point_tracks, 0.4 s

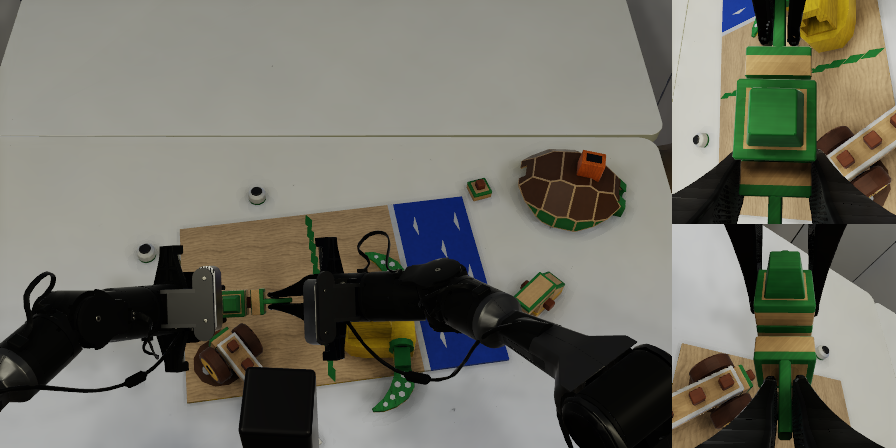R -68 94 1010, -86 8 50, -6 -100 6, 5. L -150 98 1012, 51 2 86, 5 100 -5, 31. Camera 1082, 0 -58 -82
0: (366.8, 296.9, 0.951)
1: (280.8, 310.9, 1.010)
2: (279.7, 290.3, 1.011)
10: (144.6, 311.8, 0.908)
11: (214.8, 325.1, 1.010)
12: (212.9, 283.6, 1.013)

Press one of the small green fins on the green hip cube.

0: (353.6, 299.8, 0.947)
1: (267.7, 312.0, 1.005)
2: (266.7, 295.6, 1.006)
10: (152.3, 309.9, 0.905)
11: (223.8, 310.2, 1.006)
12: (222.7, 293.8, 1.007)
